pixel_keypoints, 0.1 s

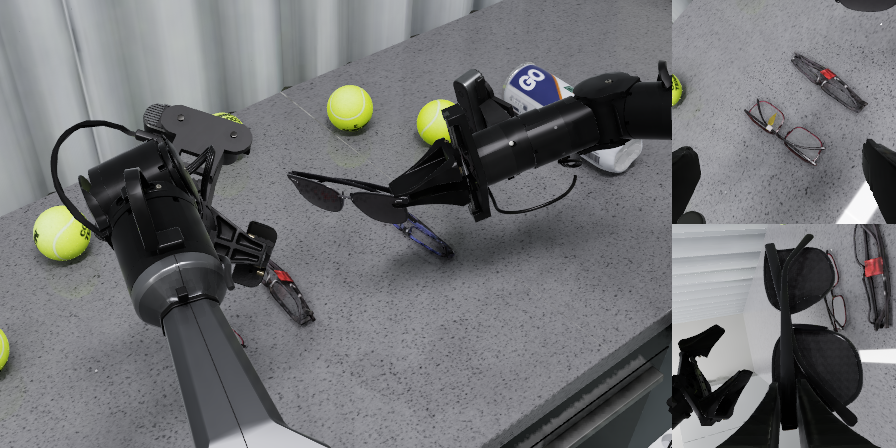R 72 -35 875, -92 38 2, 30 70 65, 8. L -132 15 775, -3 16 99, 95 30 -2, 99. Camera 724, 0 -74 -67

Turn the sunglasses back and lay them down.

R655372515548428535554447527 L321504475413566476285505481
